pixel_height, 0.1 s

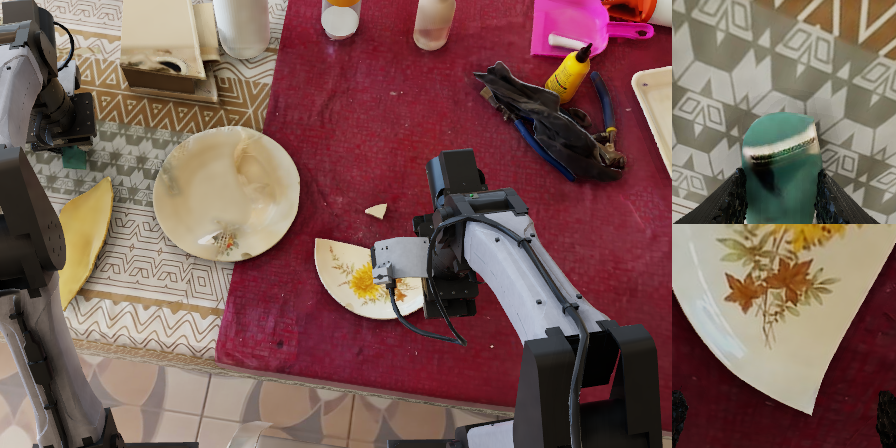R 183 860 268, 0 100 5, -8 -5 100, 93. L -348 867 465, -5 100 5, 98 4 20, 35. Camera 903, 5 93 37, 100 -5 0

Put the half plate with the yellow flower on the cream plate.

R434276043500500501501 L074141038505500496495
